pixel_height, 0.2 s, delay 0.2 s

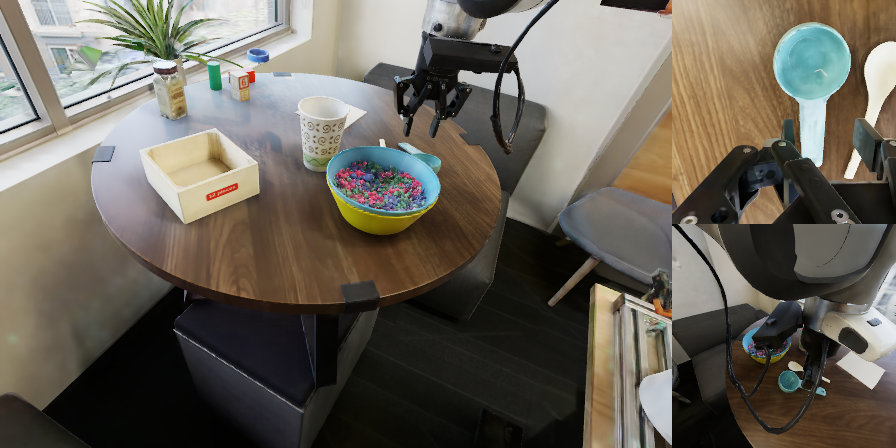R 192 324 637, -1 100 -3, -99 -2 -12, 49. Camera 393, 7 67 74, 99 -10 0

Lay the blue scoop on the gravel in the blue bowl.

R417146027505494499500
